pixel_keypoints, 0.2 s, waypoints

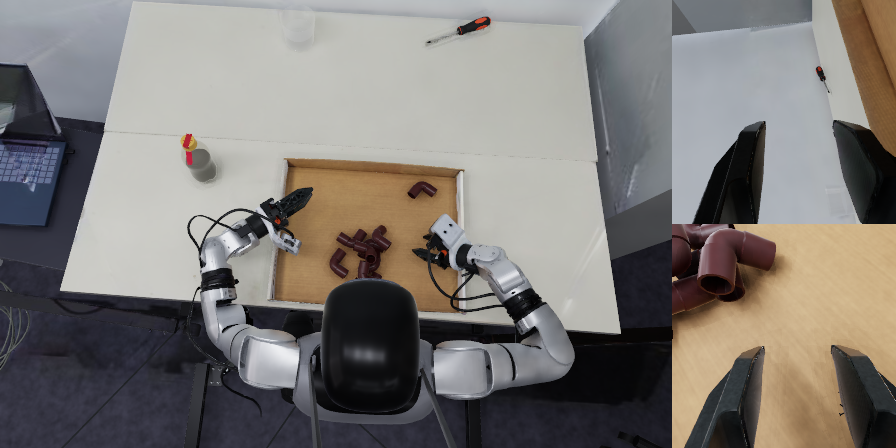R 185 44 1008, -64 -16 75, 64 -66 39, 36. L -58 -60 952, 82 -53 20, -12 19 97, 38. Camera 1003, 2 -32 -95

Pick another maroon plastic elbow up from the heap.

R626577475566562459583531463 L421503500471462503472451497
